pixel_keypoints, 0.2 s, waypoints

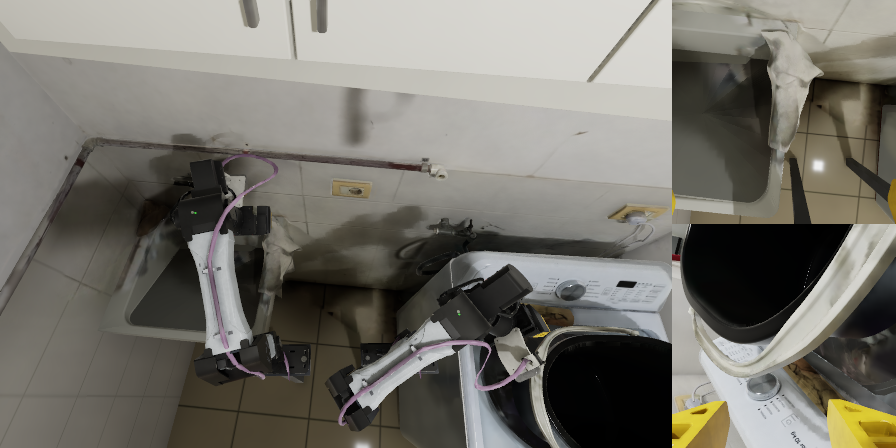R 388 228 668, 81 45 38, -59 63 51, 44. L -222 -7 772, -2 3 100, 100 -2 2, 94. Camera 988, 2 -47 -88

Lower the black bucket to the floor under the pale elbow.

R651639506700660511675679505
